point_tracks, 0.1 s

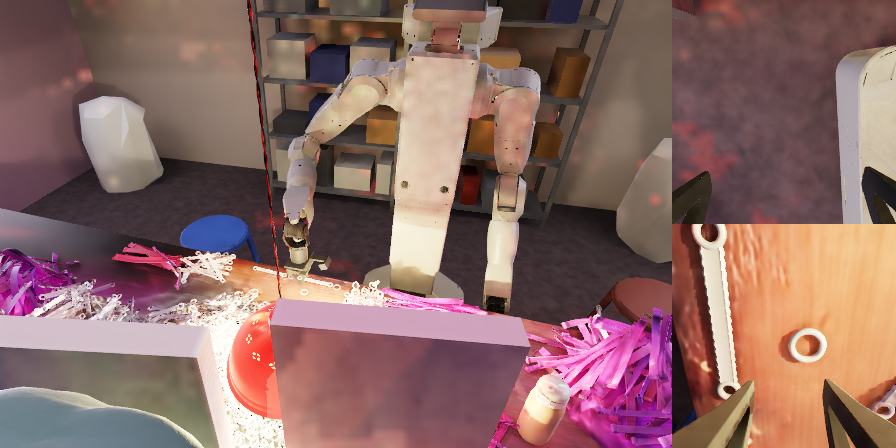R -116 187 1384, 5 83 56, -31 55 -78, 41. L 599 498 1584, 3 92 40, -92 -13 37, 89. Base. Camera 986, 0 -82 -57
0: (298.5, 250.9, 1.317)
1: (305.4, 272.9, 1.408)
2: (298.7, 284.6, 1.360)
10: (493.1, 326.1, 1.537)
11: (474.6, 347.7, 1.605)
12: (504.2, 354.7, 1.564)
base: (0.000, 0.000, 0.000)

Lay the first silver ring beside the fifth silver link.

0: (302.8, 255.6, 1.311)
1: (309.3, 277.8, 1.401)
2: (302.6, 289.6, 1.352)
base: (0.000, 0.000, 0.001)
